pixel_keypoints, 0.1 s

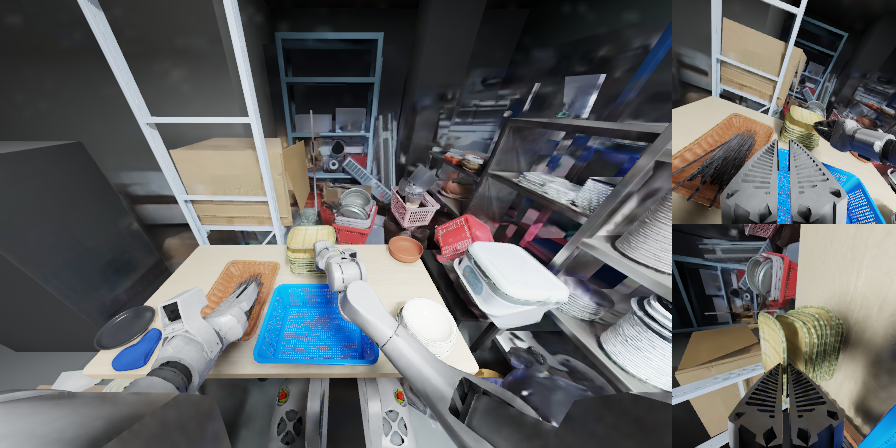R -83 97 765, -33 -7 94, 3 100 9, 8. L -234 175 505, 0 -18 98, 94 -34 -6, 18. Base. Camera 683, 0 -84 -55

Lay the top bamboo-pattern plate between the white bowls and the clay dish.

R488545501480532501480538500 L387642500419595501408599500 B500500500
